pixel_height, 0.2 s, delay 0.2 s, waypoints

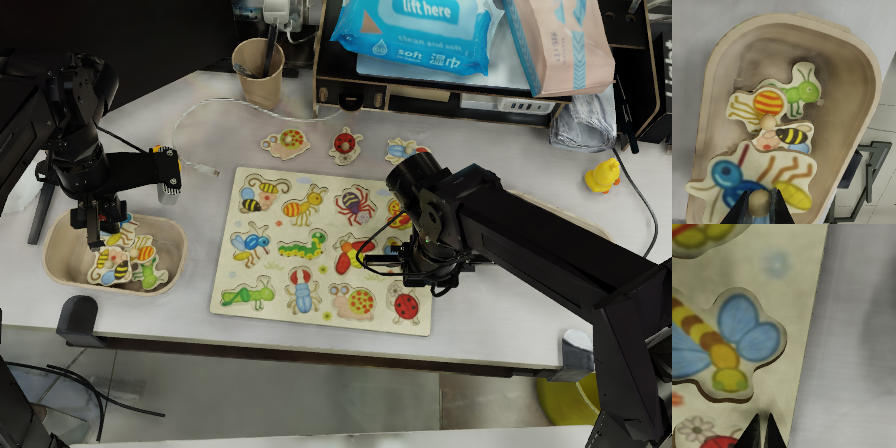R 134 831 283, 0 100 0, 100 0 1, 0. L -273 751 330, 1 98 -18, 21 -17 -96, 11. Camera 850, 2 91 40, 100 -2 0

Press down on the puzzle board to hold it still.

R424280020500500500500 L163221097509533492489
